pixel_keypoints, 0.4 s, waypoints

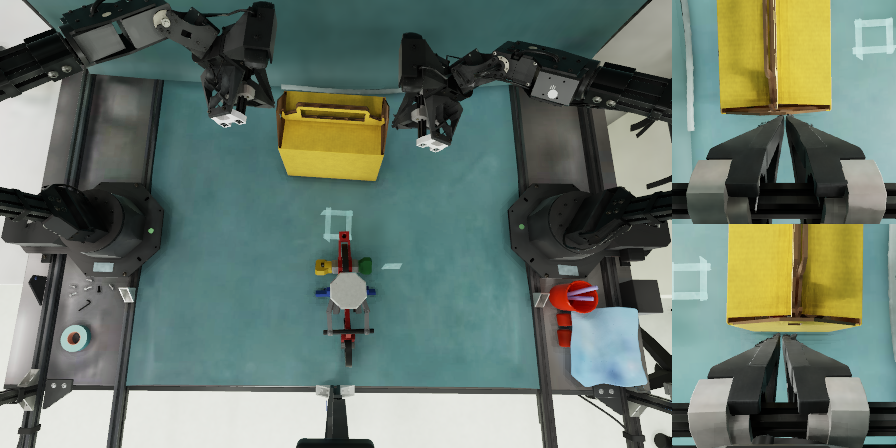R 118 -184 657, -53 16 83, 4 -97 22, 0. L -119 -209 618, 47 22 85, -9 98 -20, 0. Camera 784, 0 -21 -98

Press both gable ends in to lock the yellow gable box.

R617303500565356500565341500 L368272542424337530426321529
